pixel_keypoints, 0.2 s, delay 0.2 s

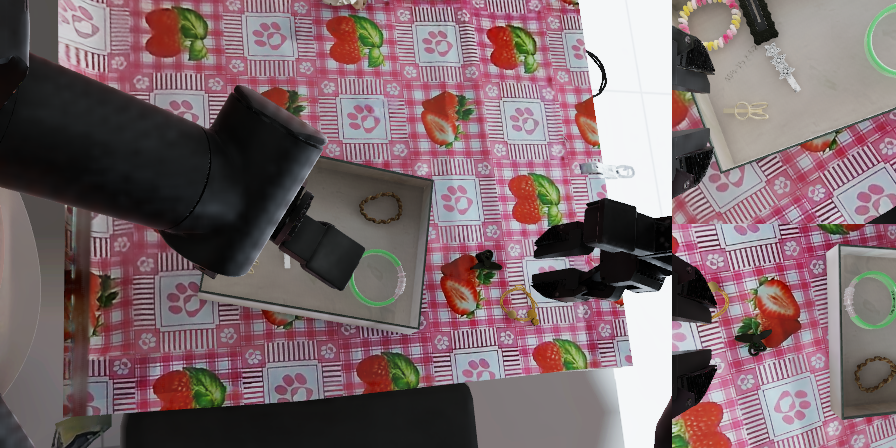R 277 56 881, -52 15 84, 15 -95 26, 23. L -131 18 790, -24 23 94, -48 82 -32, 32. Camera 858, 23 -22 -95

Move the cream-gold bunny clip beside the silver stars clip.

R783548500703588499705536501 L410497512388554511409506509
